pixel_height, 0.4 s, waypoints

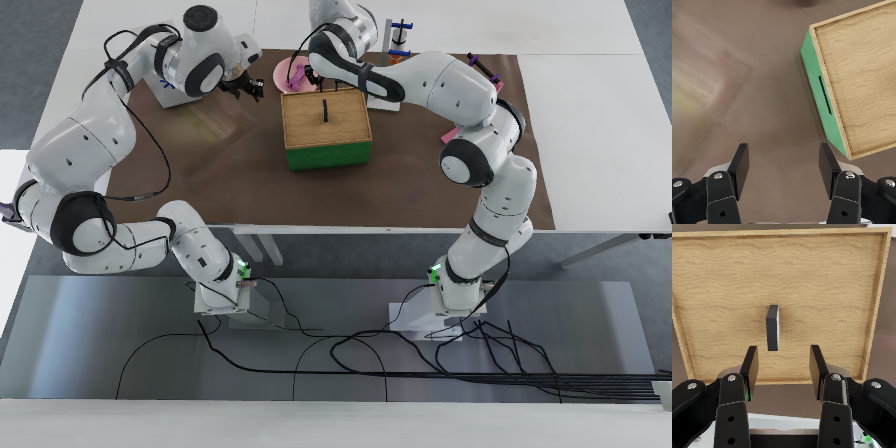R -15 905 797, 0 100 5, 99 0 10, 44. L -255 878 738, 5 97 23, 98 0 -19, 58. Camera 1193, 1 93 36, 100 -1 0

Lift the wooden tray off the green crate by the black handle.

R326095264495499501501 L248097315500500500499
